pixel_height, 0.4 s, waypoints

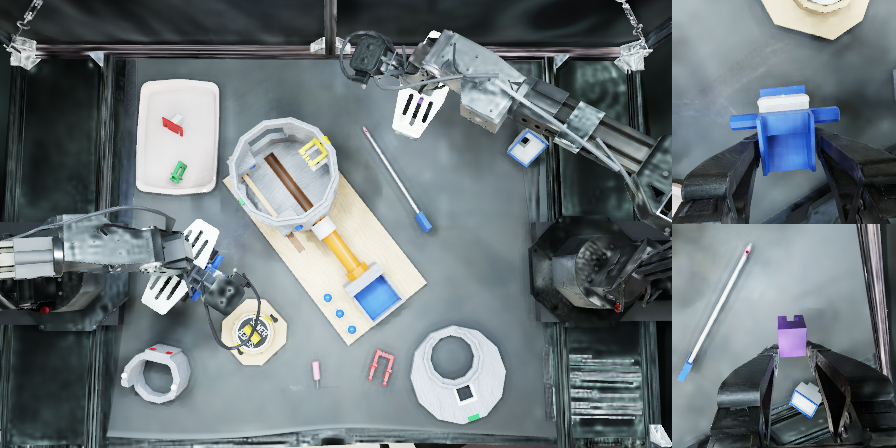R 150 706 270, 5 99 12, 38 -13 91, 23. L -227 784 -6, 2 99 -16, -51 -13 -85, 40. Camera 846, 2 99 10, 100 -2 0

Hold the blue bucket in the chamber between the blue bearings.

R444106218542517538477 L224315154434515485460
